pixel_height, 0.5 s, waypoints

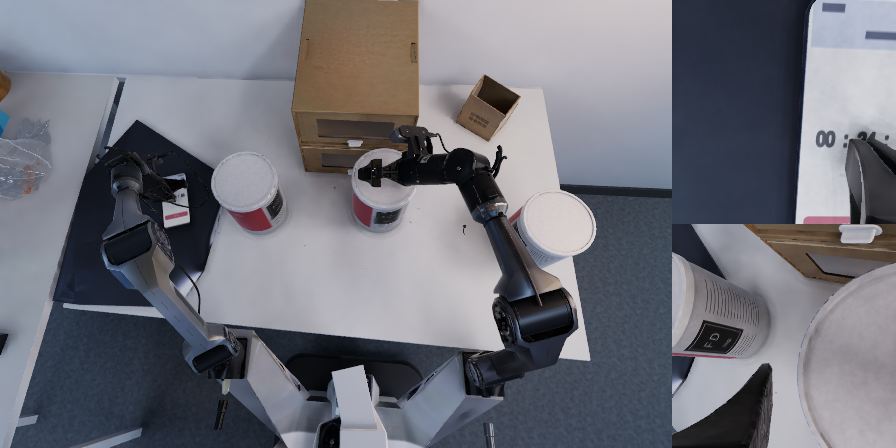R 74 728 385, -61 71 34, 79 53 30, 99. L -491 926 421, -2 99 11, 97 -1 24, 0. Camera 958, -3 94 34, 100 3 0

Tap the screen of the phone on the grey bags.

R381175220496500499501 L174201014501501500500
